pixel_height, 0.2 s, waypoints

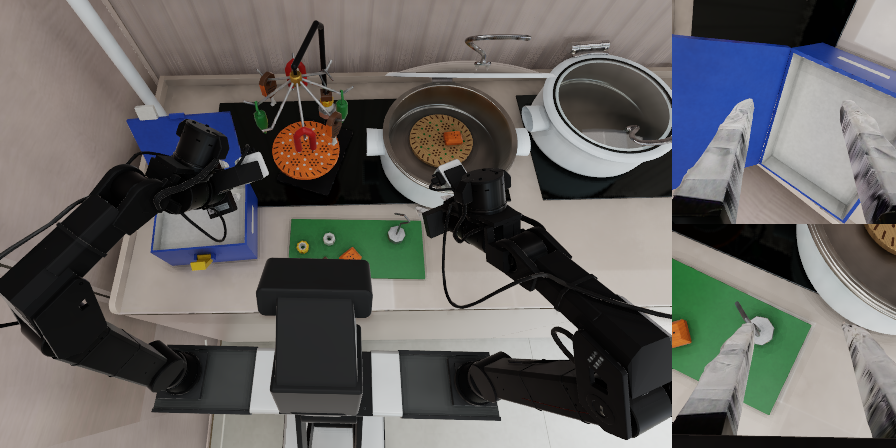R 182 643 301, -27 72 64, 92 -1 39, 58. L -208 591 326, 10 82 56, 32 50 -80, 54. Camera 844, -1 93 37, 100 1 0

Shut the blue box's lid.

R420218189500489501501 L212170275502498500500
